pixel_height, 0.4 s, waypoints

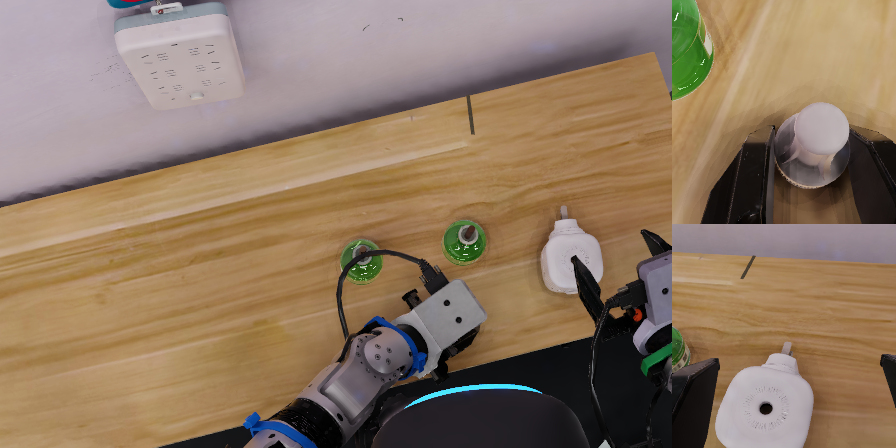R 277 954 207, -32 41 85, 93 0 35, 71. L 139 1057 159, 64 65 41, 55 -2 -83, 28. Camera 1067, 0 97 24, 100 0 0

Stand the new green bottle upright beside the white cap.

R614253113500500500501 L464316010501499500524
